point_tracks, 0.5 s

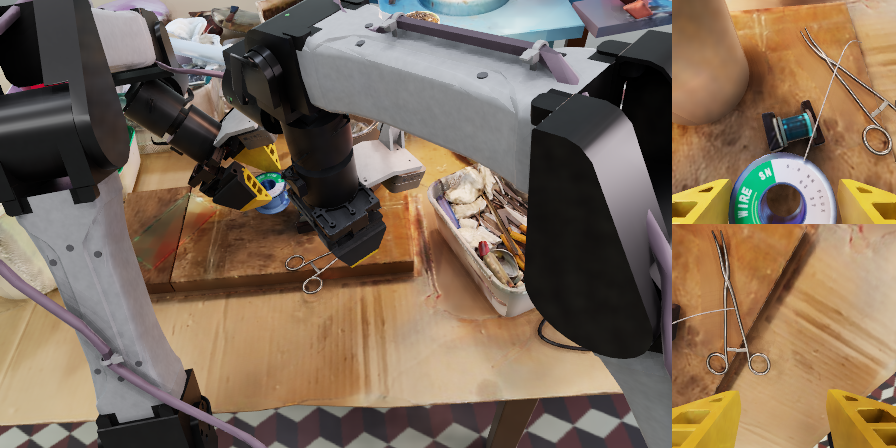R 6 12 569, 14 57 81, 55 64 -55, 43. L -92 -57 686, 75 50 44, -12 76 -64, 52. Camera 573, -12 -64 -76
0: (324.0, 162.3, 0.473)
1: (325.8, 217.2, 0.587)
2: (357.3, 254.3, 0.552)
10: (188.2, 129.0, 0.633)
11: (261.1, 200.6, 0.663)
12: (272.4, 162.6, 0.709)

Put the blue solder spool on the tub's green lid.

0: (324.0, 162.3, 0.473)
1: (325.5, 217.0, 0.587)
2: (357.6, 254.7, 0.552)
10: (177.5, 119.5, 0.627)
11: (251.9, 189.0, 0.665)
12: (258.4, 159.8, 0.706)
